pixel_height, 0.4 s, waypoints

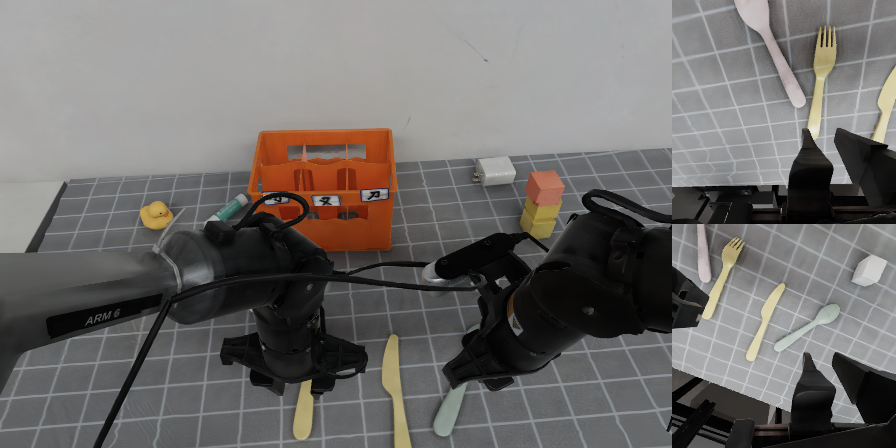R 141 469 225, -7 98 18, 91 -1 42, 31. L -62 515 223, -2 100 -2, 100 1 -9, 32. Camera 568, -3 74 67, 100 4 0

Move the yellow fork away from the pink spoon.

R493362099500500500501 L305399009501500499499
